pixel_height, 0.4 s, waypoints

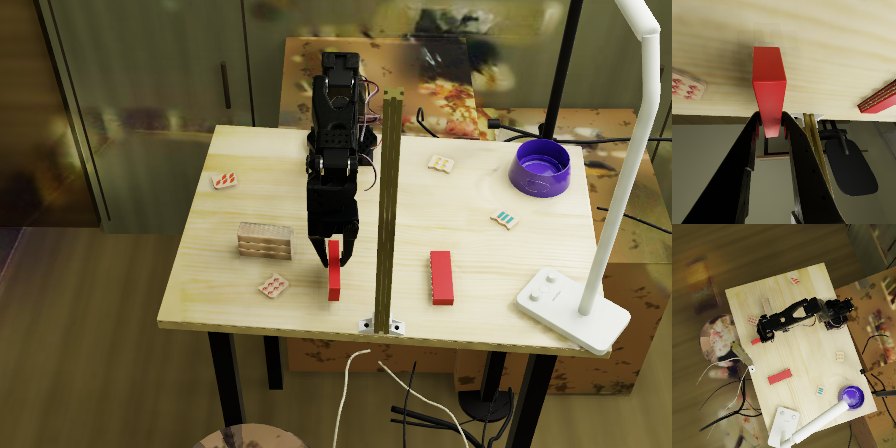R -2 943 799, -1 99 -15, 100 2 2, 14. Camera 991, 0 74 67, 100 1 0

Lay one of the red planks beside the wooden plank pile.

R337261042501500500486
